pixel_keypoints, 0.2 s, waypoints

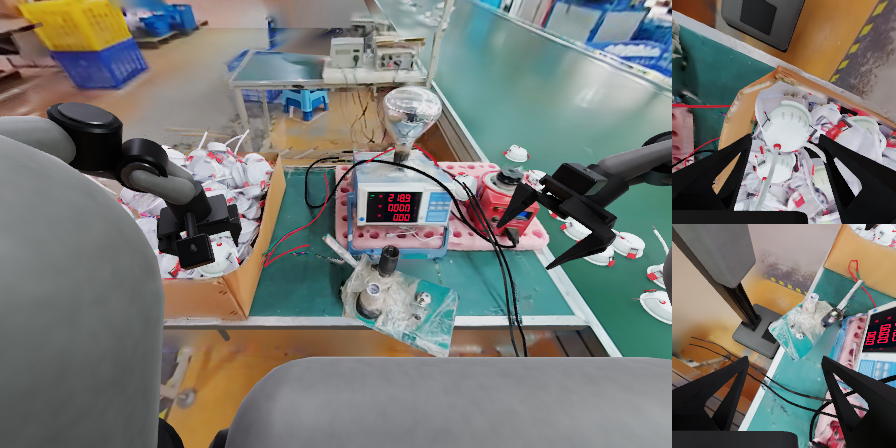R 301 28 431, -63 70 32, -43 -67 61, 89. L -231 44 509, 1 70 72, -93 27 -25, 82. Base. Camera 556, 0 -70 -72

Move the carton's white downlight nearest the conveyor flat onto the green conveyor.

R759451512711567511659490512 L357477532364554537399538517 B500500500
